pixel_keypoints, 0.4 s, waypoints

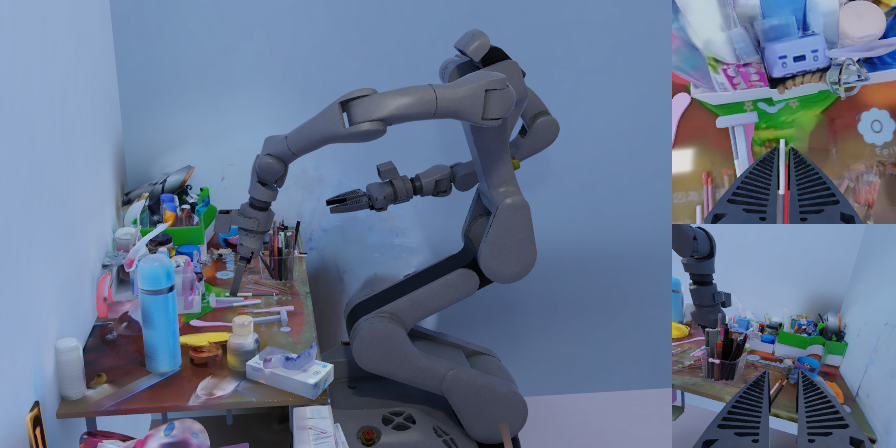R -9 -54 2178, -96 23 -15, -25 -49 83, 36. L -264 171 1927, -29 90 32, -1 -34 94, 12. Camera 838, 0 -94 -34

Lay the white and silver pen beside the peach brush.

R536459500499479502495467498 L411538499399596496399602502
